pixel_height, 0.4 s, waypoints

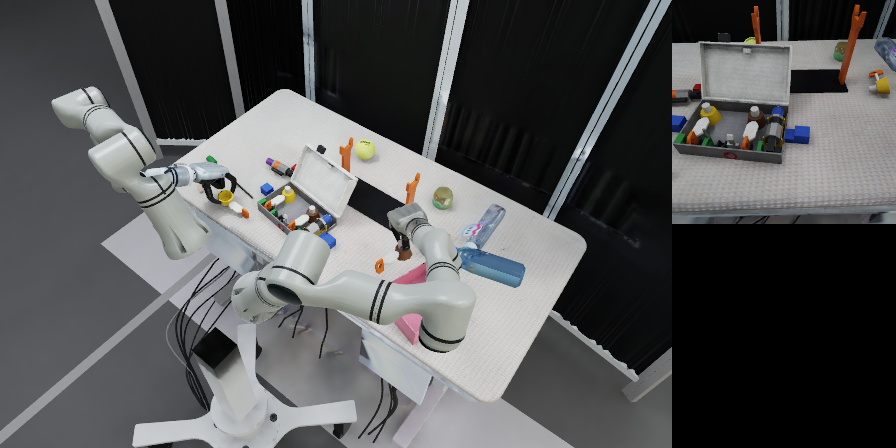R 169 1006 765, -18 97 -16, -29 11 95, 17, tips -15 99 106, -32 115 132, -29 87 77, -41 86 60, -60 81 54. L -328 1110 1020, 50 78 -38, 61 0 79, 41, tips 19 91 117, 42 124 140, 36 84 80, 49 85 63, 64 81 53. Camera 1150, 0 77 64, 100 0 0

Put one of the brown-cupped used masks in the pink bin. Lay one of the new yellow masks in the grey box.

R438281101493503492483t500500500 L225197040500500500459t500500500i500500500
